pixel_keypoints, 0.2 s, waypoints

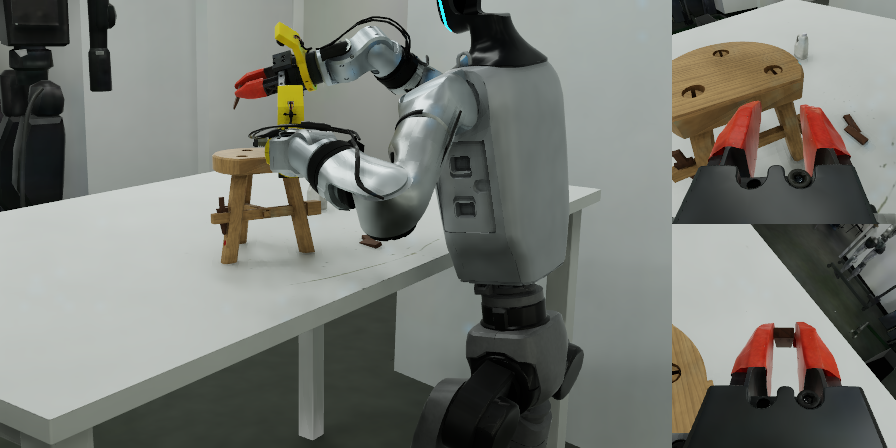R -146 -210 1390, -95 24 18, -5 -73 68, 12. L -64 -99 1261, -7 -6 100, 100 -1 7, 25. Camera 352, 1 -97 -23

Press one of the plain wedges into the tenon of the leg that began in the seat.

R482265491411316476408307472 L456394500473397500437398500
